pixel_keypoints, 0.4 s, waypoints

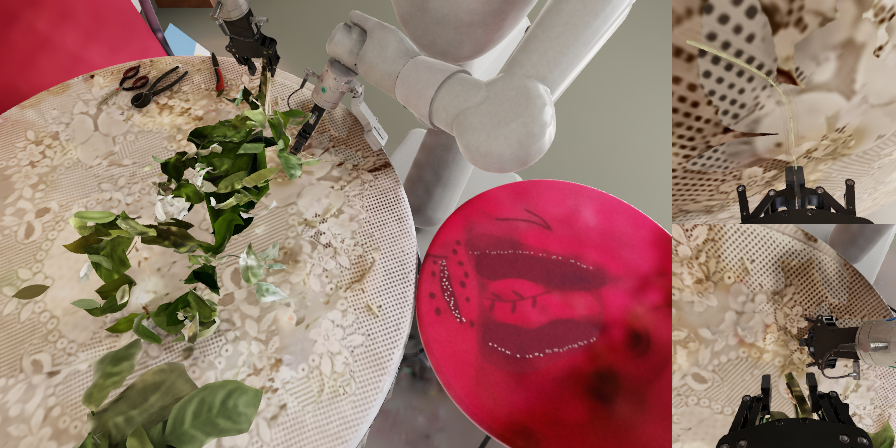R -139 -292 856, 17 39 91, 96 15 -25, 33. L -81 -166 999, -44 56 70, -31 64 -70, 0. Camera 801, -6 -49 -87

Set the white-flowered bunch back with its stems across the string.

R402189500421266495431267504 L486325502462388504464383500
